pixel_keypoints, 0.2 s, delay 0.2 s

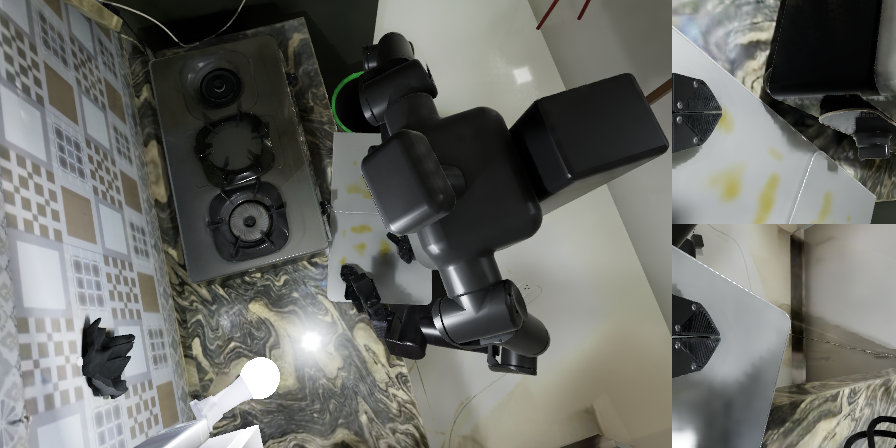R 222 107 1359, 22 83 51, -96 29 -6, 0. L 30 145 1374, -39 -49 78, 86 -49 13, 0. Camera 1394, 0 -22 -97

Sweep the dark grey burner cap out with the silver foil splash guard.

R566504500 L527594511513556510508561510
